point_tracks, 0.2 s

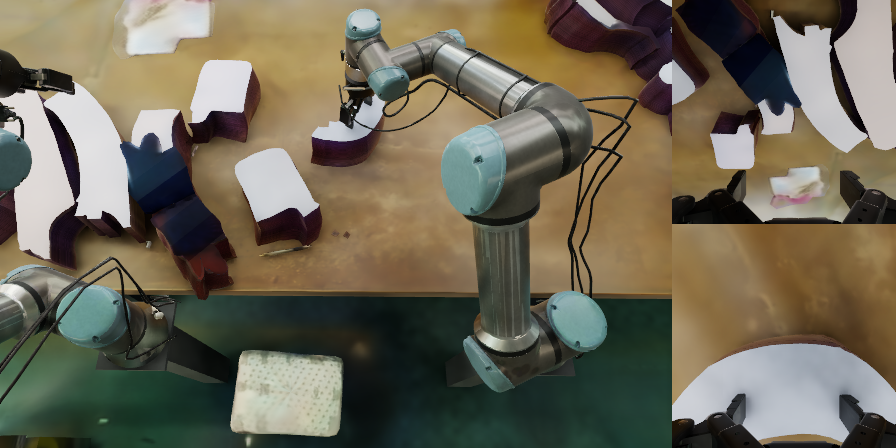R 62 -296 1226, 1 40 92, -56 76 -33, 88. L -532 -251 831, 2 -11 99, -100 -3 2, 88. Camera 1095, -1 -41 -91
0: (360.4, 85.5, 1.116)
1: (369.4, 102.3, 1.243)
2: (347.8, 129.1, 1.208)
10: (-1.4, 73.5, 0.711)
11: (20.0, 87.5, 0.832)
12: (77.3, 88.9, 0.829)

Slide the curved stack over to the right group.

0: (370.4, 87.0, 1.117)
1: (378.7, 104.1, 1.244)
2: (357.3, 130.6, 1.209)
